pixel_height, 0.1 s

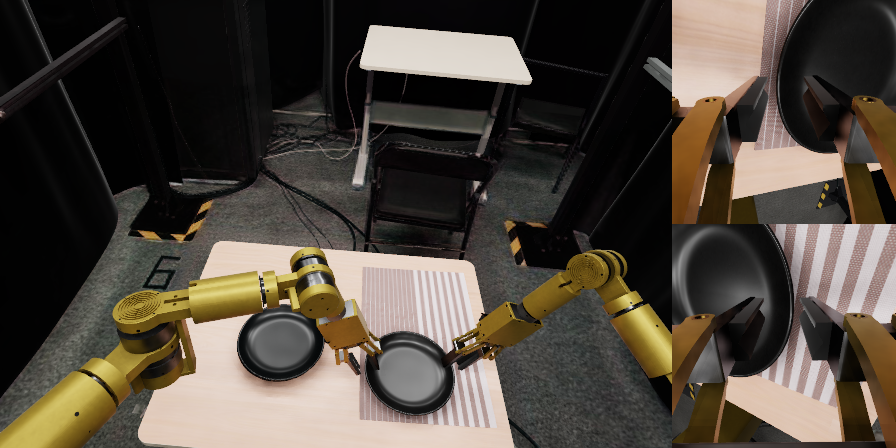R 309 887 504, -41 91 3, 91 41 9, 31. L 102 886 491, 34 94 2, 93 -34 10, 31. Camera 942, 3 68 74, 100 -4 0

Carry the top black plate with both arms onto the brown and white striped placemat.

R457359070501500500501 L367362071500500500501
